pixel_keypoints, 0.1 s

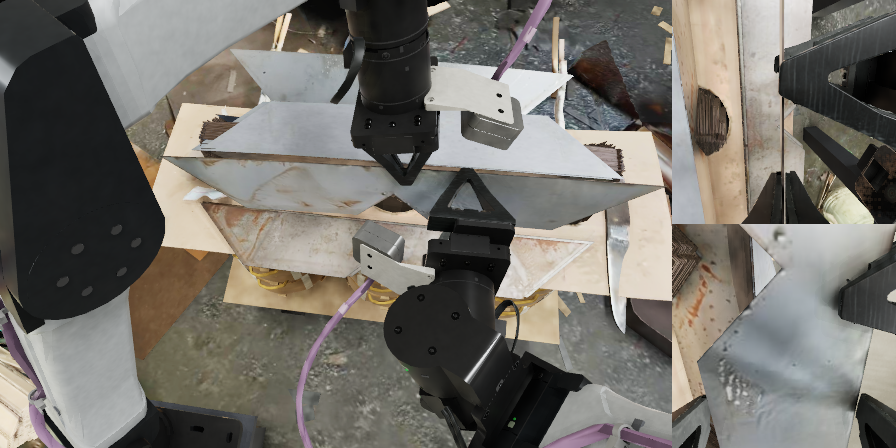R 122 -16 464, 16 -81 57, -6 -58 -81, 75. L 66 -50 451, 19 64 74, -15 77 -62, 2. Camera 542, -8 -39 -92

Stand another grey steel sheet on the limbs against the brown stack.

R623644502616523515632420490 L554250497568427503569408497
